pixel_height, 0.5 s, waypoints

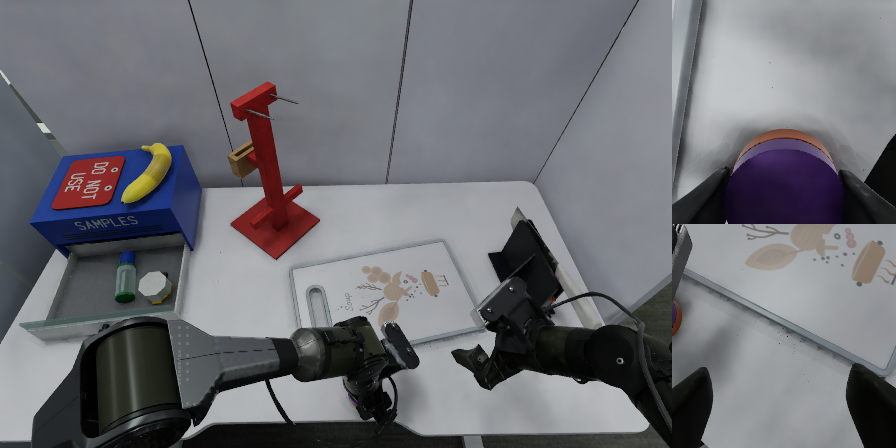R 204 550 216, -37 83 42, 75 1 66, 69. L 38 681 180, 7 100 3, 43 0 -90, 56. Camera 699, -1 78 63, 100 2 0

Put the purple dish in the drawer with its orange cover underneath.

R476340150500500500501 L353381069501500500460
